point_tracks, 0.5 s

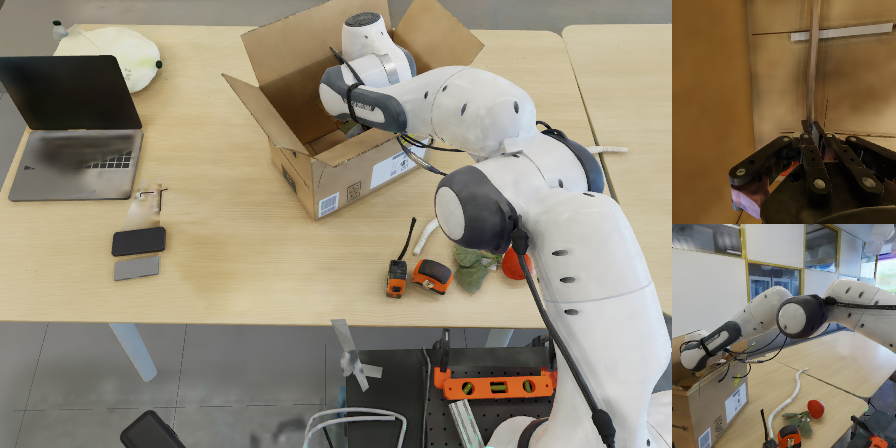R 86 -183 1139, 10 59 80, -51 -66 55, 9. Camera 972, 1 -46 -89
0: (368.6, 111.6, 1.044)
1: (374.0, 153.3, 1.131)
2: (367.5, 146.6, 1.148)

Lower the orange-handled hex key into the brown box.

0: (368.7, 112.1, 1.053)
1: (377.9, 155.8, 1.135)
2: (365.4, 143.6, 1.164)
